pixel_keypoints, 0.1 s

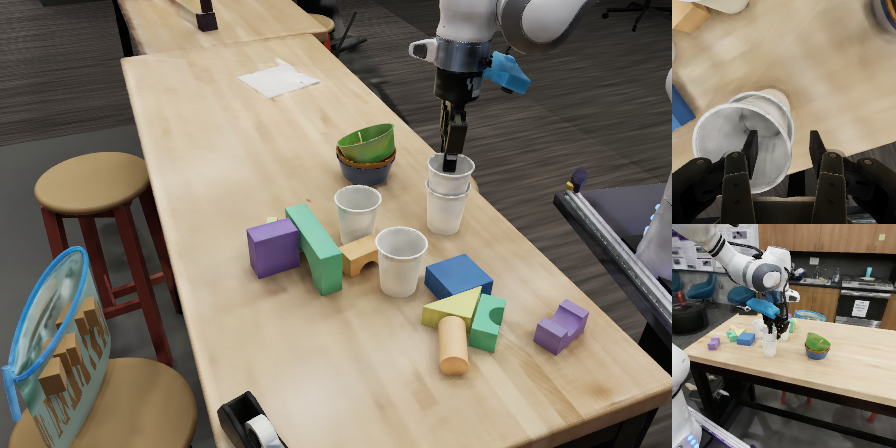R 196 -112 1060, -3 87 50, 6 -50 87, 47. Camera 653, 0 -81 -59

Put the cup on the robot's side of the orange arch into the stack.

R621282483614397481610373486
